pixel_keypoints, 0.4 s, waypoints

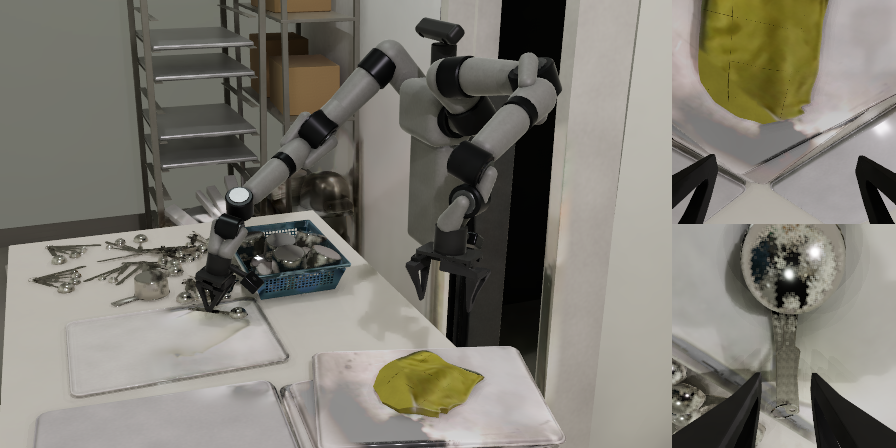R -289 186 1873, -20 90 40, -31 33 -89, 31. L 194 133 1420, -4 96 27, 85 18 -50, 89. Camera 840, 0 -94 -34

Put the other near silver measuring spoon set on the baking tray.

R382471490380534492368548488 L614515500638623499580602501
